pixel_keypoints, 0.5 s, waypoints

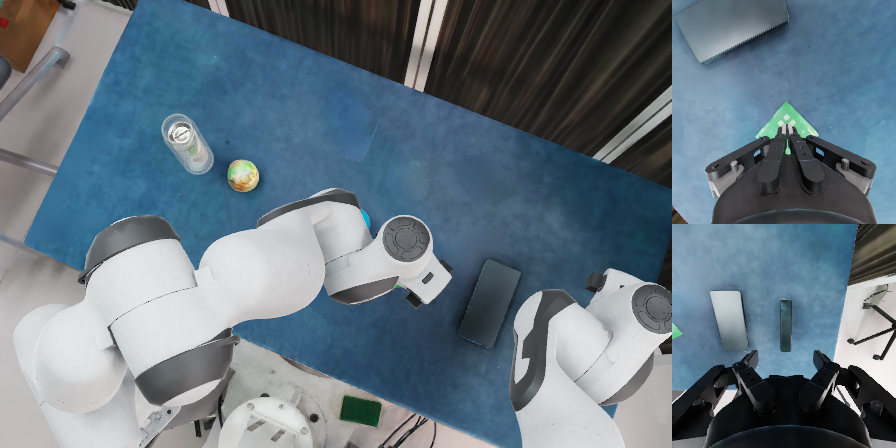R 413 203 1329, -3 28 96, 92 38 -8, 85. L 114 85 1436, 4 19 98, -69 72 -11, 1. Camera 1473, -1 -19 -98

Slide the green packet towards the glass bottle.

R761659500707656500766693500 L569552523561568522566559522
